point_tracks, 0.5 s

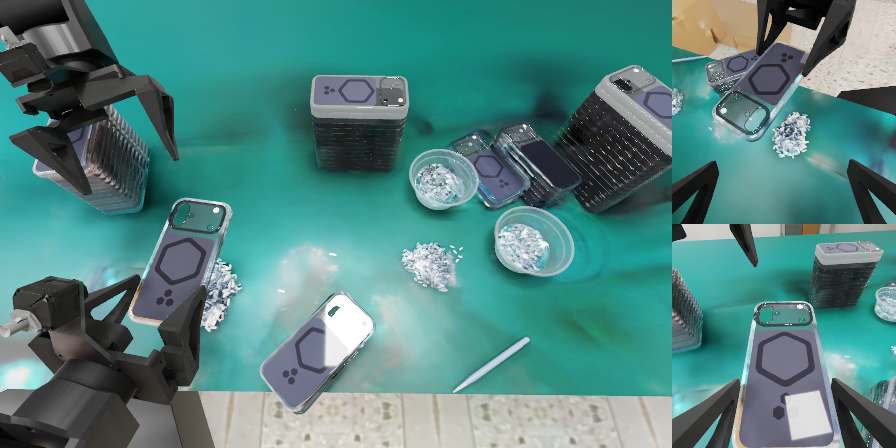R -175 70 335, 16 -59 79, 99 14 -9, 70. L -236 -64 369, 36 90 25, -91 40 -12, 99. Camera 512, -1 -44 -90
0: (72.4, 415.8, 0.240)
1: (124.7, 285.3, 0.339)
2: (207.1, 299.3, 0.331)
10: (67.6, 58.6, 0.339)
11: (74.9, 187.7, 0.363)
12: (178.7, 147.9, 0.376)

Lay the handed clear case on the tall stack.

0: (51.6, 384.2, 0.244)
1: (98.4, 267.8, 0.341)
2: (177.6, 271.2, 0.338)
10: (92.8, 60.5, 0.322)
11: (75.8, 189.2, 0.353)
12: (185.9, 172.5, 0.356)
